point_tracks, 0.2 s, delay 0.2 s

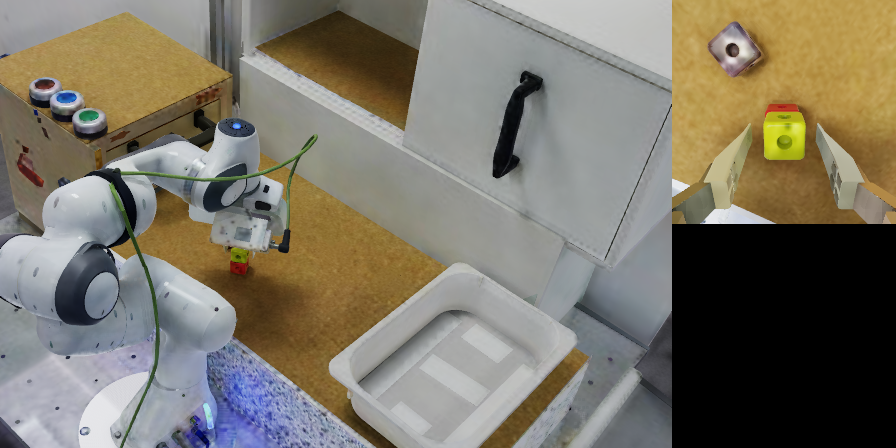R -203 54 1767, -6 68 73, 98 17 -9, 58. Camera 1275, 7 -75 -66
0: (238.4, 210.5, 1.679)
1: (222.3, 246.5, 1.770)
2: (257.9, 252.9, 1.764)

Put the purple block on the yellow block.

0: (237.8, 190.7, 1.672)
1: (217.0, 232.2, 1.753)
2: (259.7, 234.6, 1.757)
